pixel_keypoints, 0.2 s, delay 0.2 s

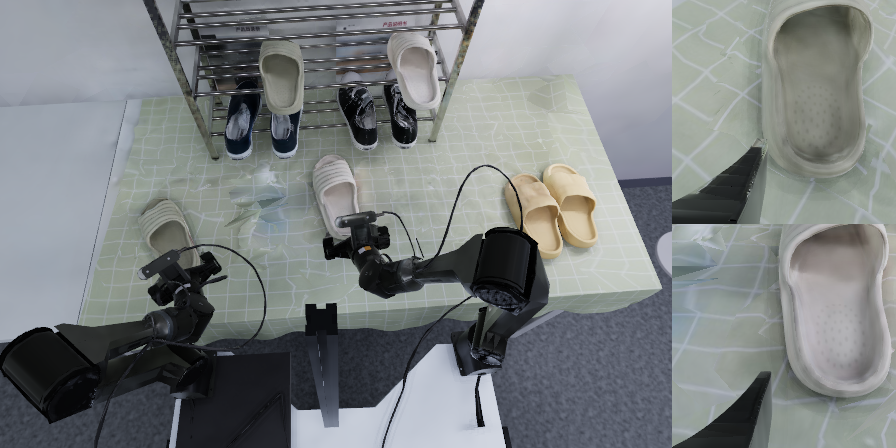R 36 22 935, -19 -36 91, 97 -19 13, 99. L -347 100 894, -39 -32 86, 82 -54 18, 100. Camera 907, 0 -47 -88

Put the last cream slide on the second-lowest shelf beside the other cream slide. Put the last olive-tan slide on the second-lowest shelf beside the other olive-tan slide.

R519528570485508566533494561 L351588559369540559321582548
